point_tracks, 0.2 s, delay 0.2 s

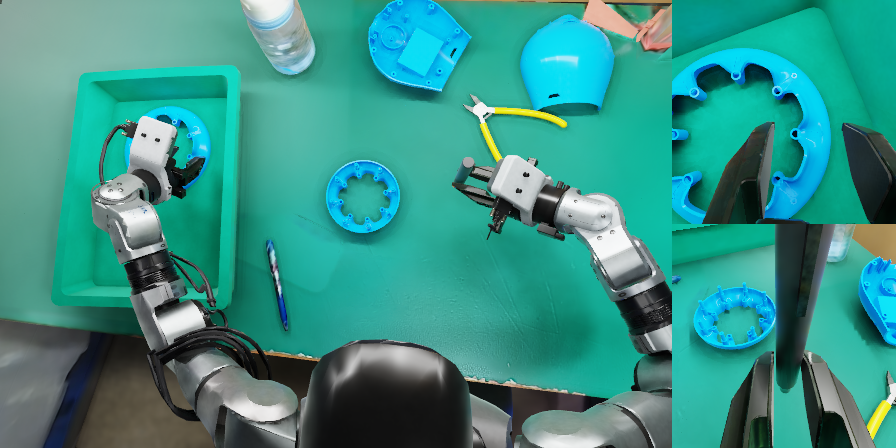R 169 -59 734, -77 -32 55, 42 -90 6, 14. L -227 -104 847, 33 -48 81, 92 36 -16, 41. Camera 851, -13 -12 -98
0: (552.5, 207.0, 0.668)
1: (458.2, 190.9, 0.733)
2: (468.8, 167.7, 0.735)
10: (139.5, 189.9, 0.749)
11: (205.3, 162.9, 0.842)
12: (170.3, 149.4, 0.852)

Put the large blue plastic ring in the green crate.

0: (545.1, 208.2, 0.669)
1: (453.9, 186.1, 0.733)
2: (460.2, 172.6, 0.734)
10: (130.5, 189.6, 0.726)
11: (198.8, 162.4, 0.819)
12: (166.2, 146.5, 0.826)
